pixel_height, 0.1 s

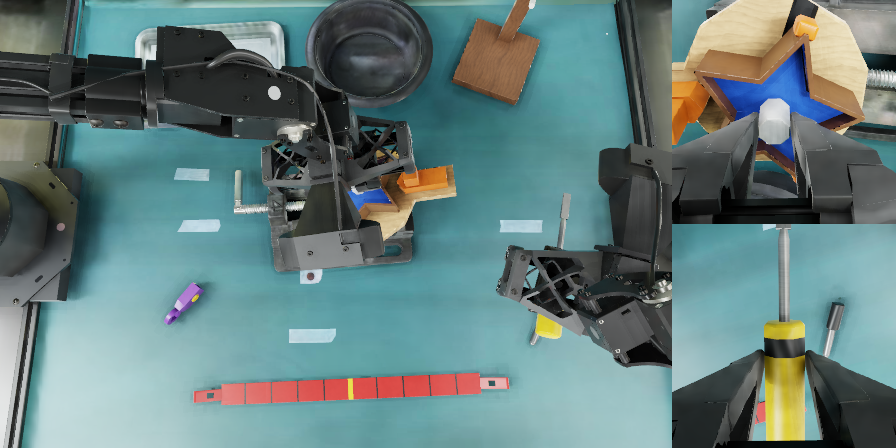R 214 499 56, 7 97 24, 96 -1 -27, 22. L 11 545 177, 24 97 2, -97 24 -7, 18. Camera 674, -2 97 23, 100 2 0

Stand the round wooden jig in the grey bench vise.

R559282176500500500478 L363183122499500509482
